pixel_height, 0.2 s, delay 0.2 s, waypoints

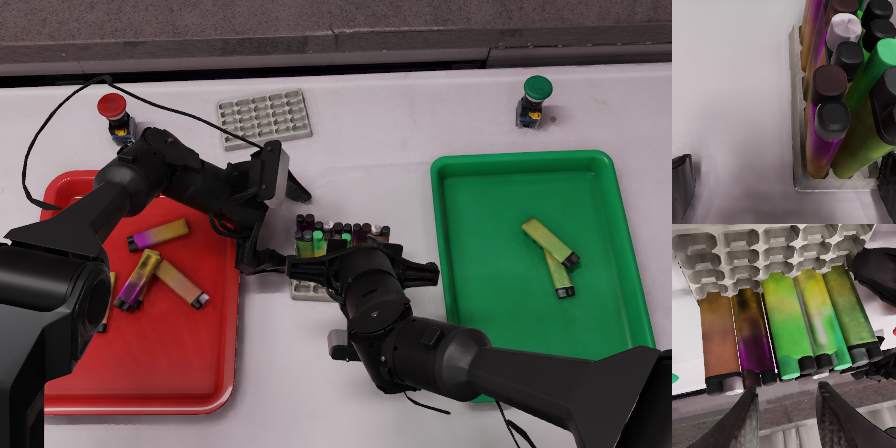R 17 771 339, -13 69 71, -98 -19 0, 30. L -51 851 397, 71 70 -7, -7 -4 -100, 99. Camera 871, 0 90 43, 100 0 0

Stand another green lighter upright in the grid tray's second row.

R369260122494505520499 L296233018500503502501
